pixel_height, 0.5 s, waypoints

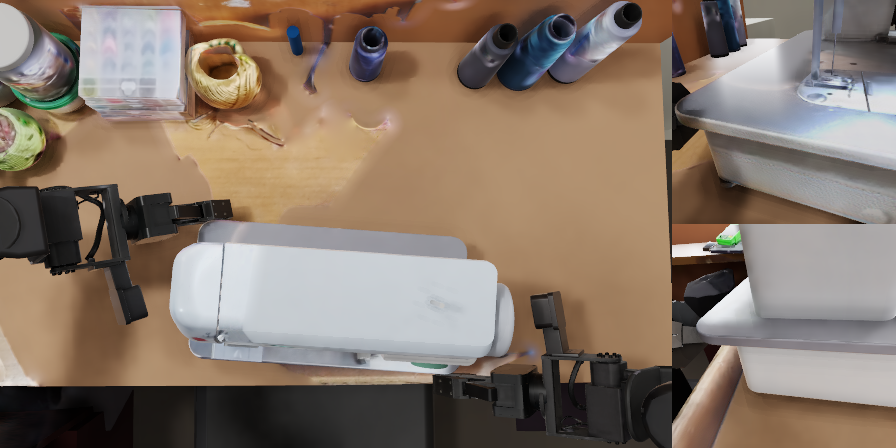R 182 795 -174, -82 57 -5, 57 82 0, 0. L -132 802 68, 83 53 17, -52 85 -10, 0. Camera 854, 4 100 6, 100 -4 0

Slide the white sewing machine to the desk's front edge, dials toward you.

R445384059500500500500 L224228049496504499500
